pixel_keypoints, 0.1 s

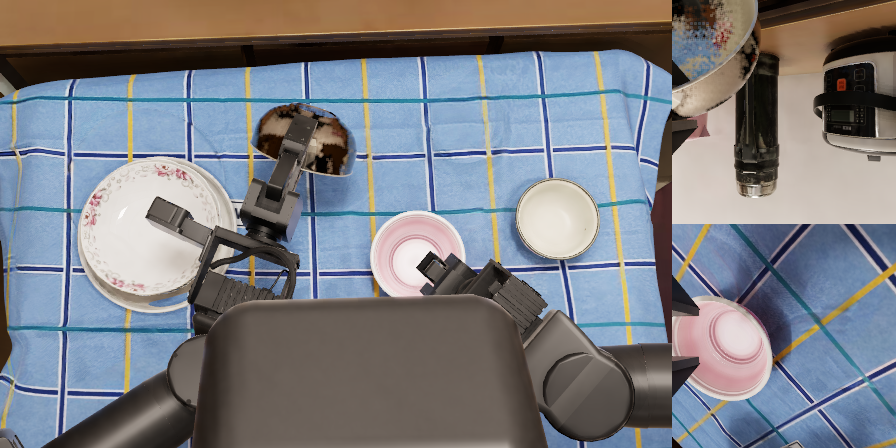R 126 60 984, -12 -18 98, -76 -61 -21, 31. L -38 -104 954, 34 -92 21, 0 -22 -97, 17. Camera 1084, 0 -22 -98

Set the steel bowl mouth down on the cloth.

R645608501631598501597555502 L426520520460372521462379504
